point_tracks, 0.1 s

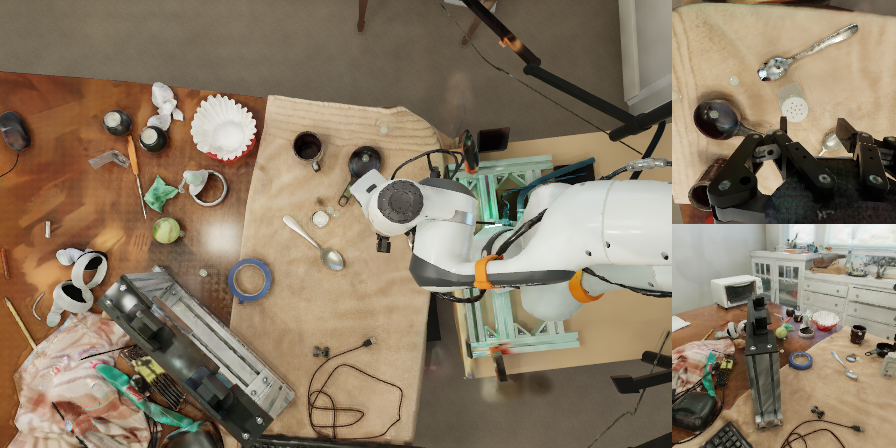R 105 -2 1094, 2 9 100, -10 99 -9, 61. Camera 1252, -1 -8 -100
0: (387.8, 217.3, 0.975)
1: (384.7, 205.1, 1.098)
2: (381.5, 240.8, 1.091)

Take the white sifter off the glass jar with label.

0: (388.2, 213.6, 0.980)
1: (384.2, 201.0, 1.102)
2: (381.4, 236.9, 1.096)
